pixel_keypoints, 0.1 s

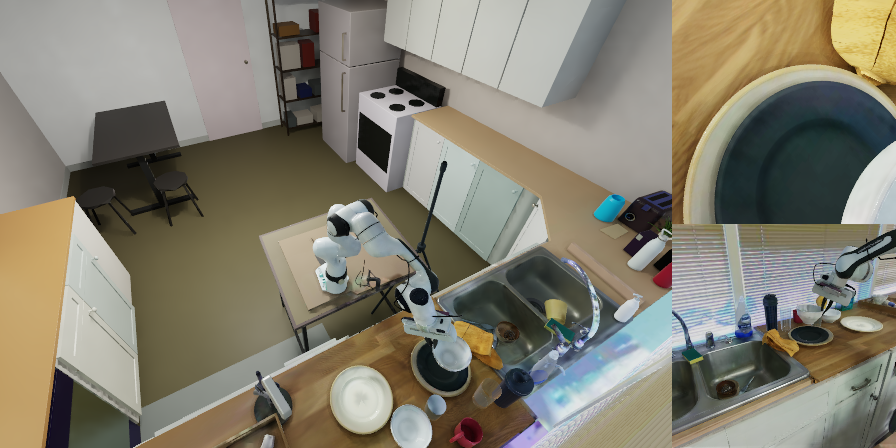R 409 508 1313, 33 76 56, 85 2 -53, 7. Camera 1436, 0 -72 -69

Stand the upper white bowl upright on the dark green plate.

R589658533592682526595684531
